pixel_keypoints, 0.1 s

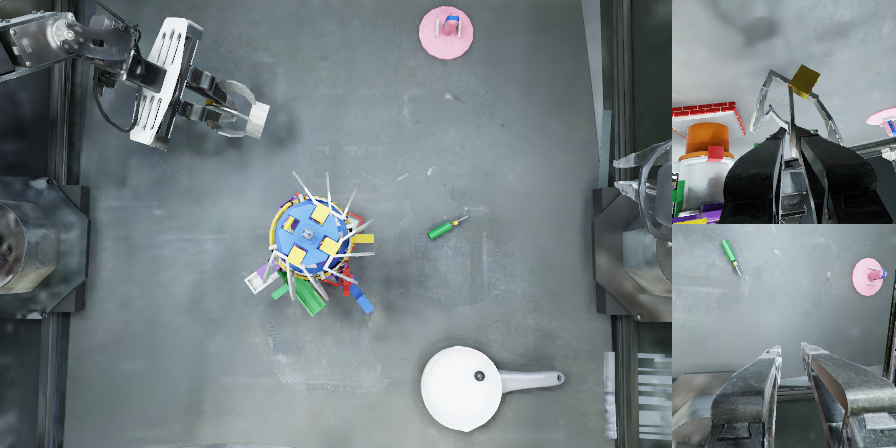R 296 -50 478, -41 -13 90, -9 -98 -19, 14. L -143 -149 622, 54 13 83, 30 -95 -4, 2. Camera 721, 0 -6 -100

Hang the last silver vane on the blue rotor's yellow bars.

R897435500788448499789404501 L317290463398334470392352474
